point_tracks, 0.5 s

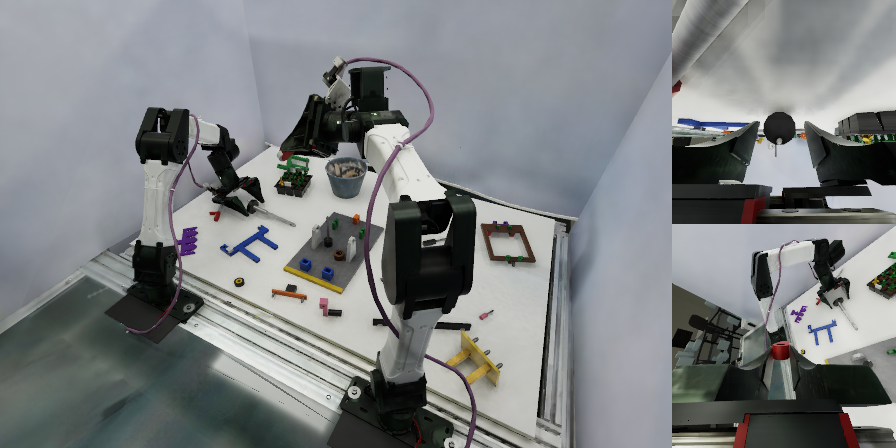R -91 -162 711, -84 -14 52, 51 9 85, 25. L -274 -58 1132, 35 83 44, 48 -56 67, 76. Camera 692, -1 -77 -63
0: (341.4, 146.1, 0.648)
1: (284.4, 141.7, 0.691)
2: (298.1, 148.0, 0.730)
10: (234.1, 173.3, 1.079)
11: (261.0, 198.5, 1.164)
12: (242.2, 214.1, 1.099)

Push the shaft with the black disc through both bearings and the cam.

0: (341.4, 146.1, 0.648)
1: (288.3, 143.6, 0.702)
2: (294.4, 146.4, 0.719)
10: (233.6, 173.3, 1.078)
11: (260.3, 199.0, 1.161)
12: (242.2, 213.9, 1.098)
